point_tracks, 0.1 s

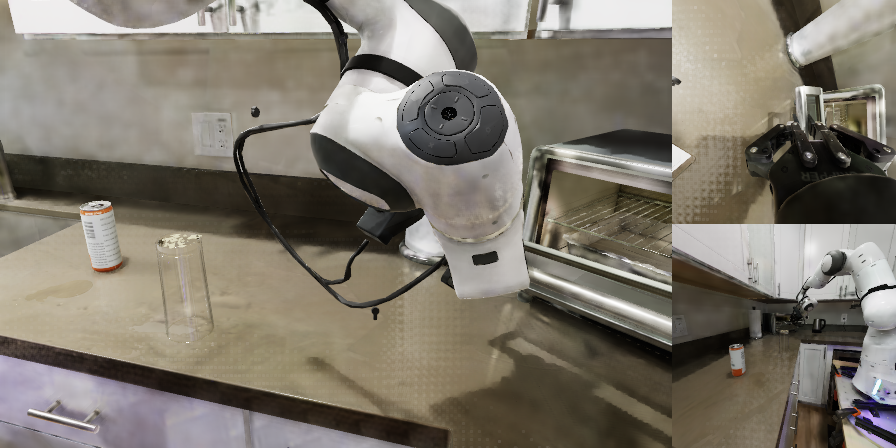R 196 45 602, 34 33 88, 58 -81 8, 19. Camera 426, 0 -93 -37
0: (479.5, 228.6, 0.497)
1: (477.4, 270.5, 0.600)
2: (494.0, 245.8, 0.604)

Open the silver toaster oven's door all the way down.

0: (478.1, 227.9, 0.476)
1: (492.9, 265.7, 0.575)
2: (501.4, 252.2, 0.575)
